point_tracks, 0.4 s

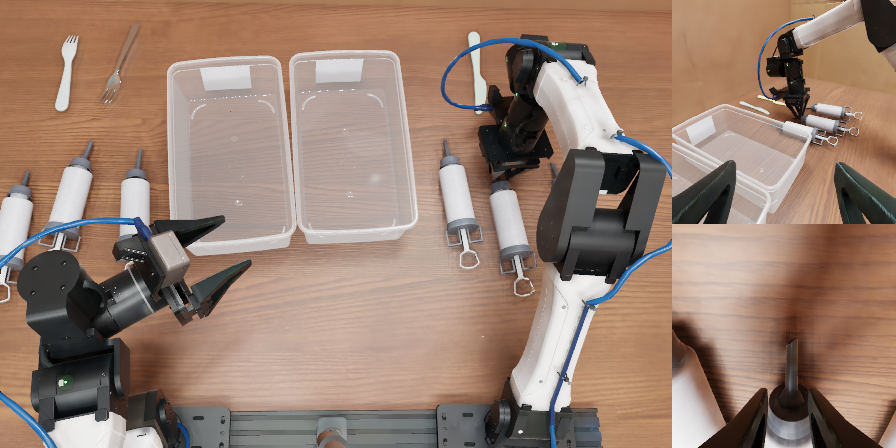R 273 -84 943, -3 50 87, 99 -9 9, 27. L -124 24 654, 84 -46 29, 54 80 -26, 60. Camera 892, 4 -32 -95
0: (522.7, 126.5, 0.839)
1: (486.4, 174.5, 0.941)
2: (513.5, 172.1, 0.945)
10: (130.5, 296.8, 0.620)
11: (245.5, 273.3, 0.644)
12: (211.9, 217.1, 0.665)

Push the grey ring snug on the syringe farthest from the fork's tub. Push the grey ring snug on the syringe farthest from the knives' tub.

0: (529.5, 112.2, 0.813)
1: (482.3, 161.4, 0.916)
2: (526.4, 157.4, 0.922)
10: (130.5, 296.8, 0.620)
11: (245.6, 273.7, 0.644)
12: (211.9, 217.0, 0.665)
